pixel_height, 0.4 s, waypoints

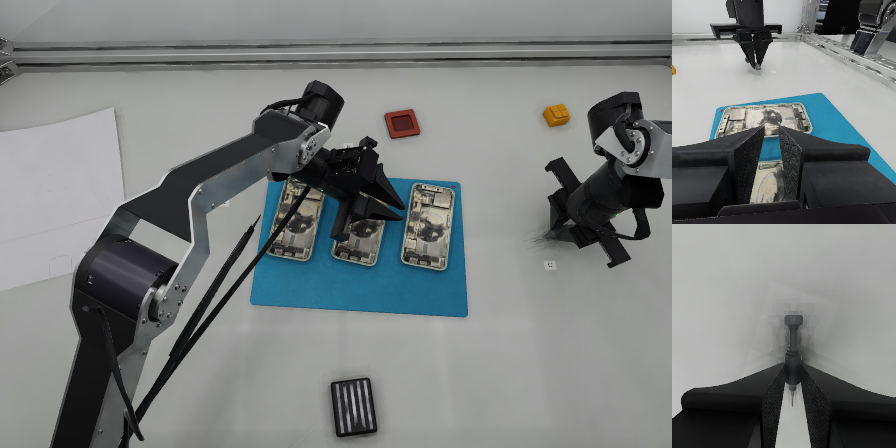R 349 615 266, 3 100 4, 35 2 -94, 16. L 93 587 287, 83 51 -22, -28 4 -96, 19. Camera 636, 0 91 41, 100 0 0

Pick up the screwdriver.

R558232017500500500484 L397212049500500500499
